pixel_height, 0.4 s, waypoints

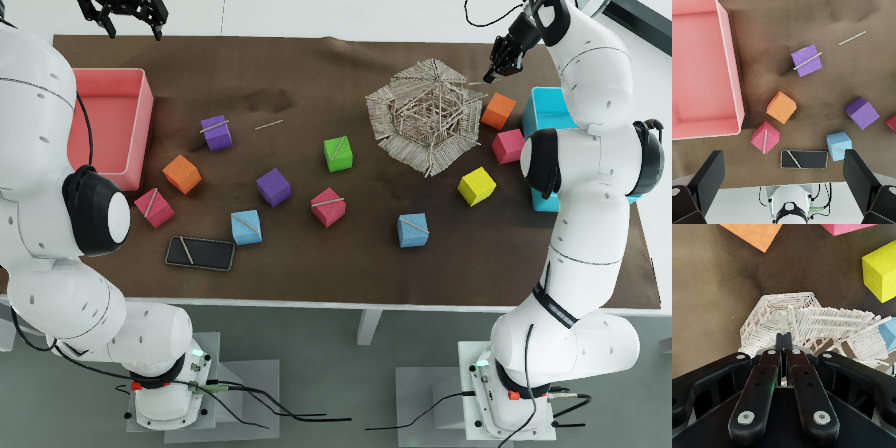R 386 1010 830, -43 86 -27, 12 -25 -96, 3. L -384 765 723, 1 100 -4, 100 -2 -8, 88. Camera 1197, 1 92 39, 100 -1 0

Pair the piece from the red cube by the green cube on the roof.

R475072187488531507497
